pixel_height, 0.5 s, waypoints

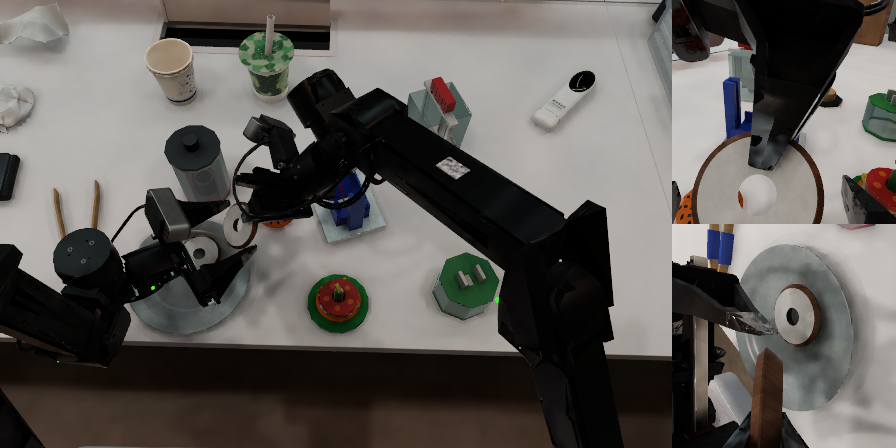R -100 616 336, -72 67 -18, 61 73 29, 13. L -124 630 326, 86 4 51, 51 -9 -85, 82. Camera 737, 2 88 47, 100 -2 0

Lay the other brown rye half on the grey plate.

R253217121500500500495 L235229106500500500478
